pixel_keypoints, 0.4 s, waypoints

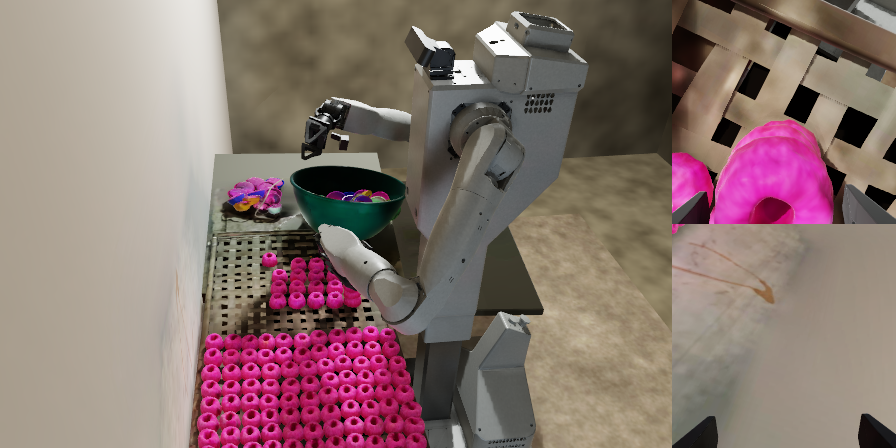R -88 -226 1912, -35 66 -67, 16 -66 -73, 63. L 47 181 1955, 32 66 68, 52 48 -71, 59. Camera 1332, 0 -83 -56

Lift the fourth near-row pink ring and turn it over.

R485355500469401499472373502 L495525493515574491500551495
